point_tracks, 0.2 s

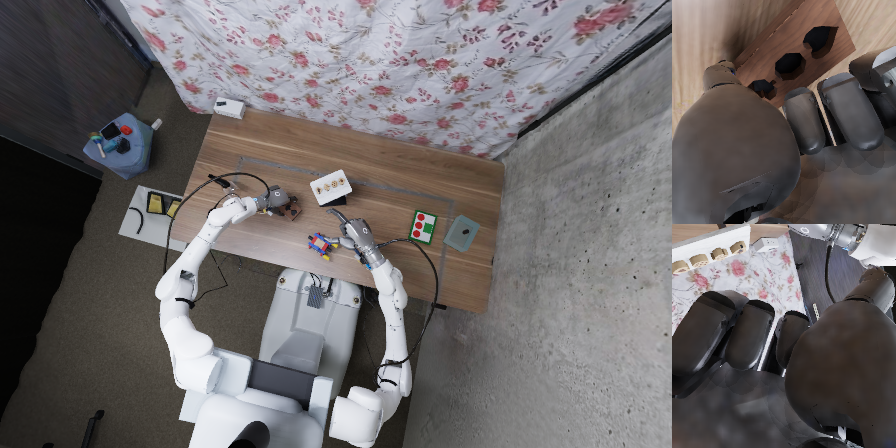R -26 7 1021, -87 -16 47, -12 99 12, 82, tips -37 -124 236, -36 -221 234, 0 -139 141, 17 -145 132, 34 -150 121. L -226 -75 1307, -2 23 97, 60 -78 20, 66, tips -49 132 236, -50 213 235, -8 139 139, 10 147 132, 30 150 125. Camera 1305, 0 -20 -98
0: (359.2, 231.9, 0.965)
1: (330.2, 211.9, 1.014)
2: (327.0, 240.0, 1.027)
3: (-0.037, -0.124, 0.236)
4: (-0.036, -0.221, 0.234)
5: (0.000, -0.139, 0.141)
6: (0.017, -0.145, 0.132)
7: (0.034, -0.150, 0.121)
10: (282.2, 199.2, 1.191)
11: (292.3, 200.3, 1.316)
12: (280.4, 214.8, 1.299)
13: (-0.049, 0.132, 0.236)
14: (-0.050, 0.213, 0.235)
15: (-0.008, 0.139, 0.139)
16: (0.010, 0.147, 0.132)
17: (0.030, 0.150, 0.125)

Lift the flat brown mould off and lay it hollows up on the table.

0: (361.7, 234.0, 0.962)
1: (333.1, 213.3, 1.014)
2: (329.5, 242.1, 1.026)
10: (284.2, 200.6, 1.217)
11: (291.4, 204.6, 1.338)
12: (284.9, 212.5, 1.329)
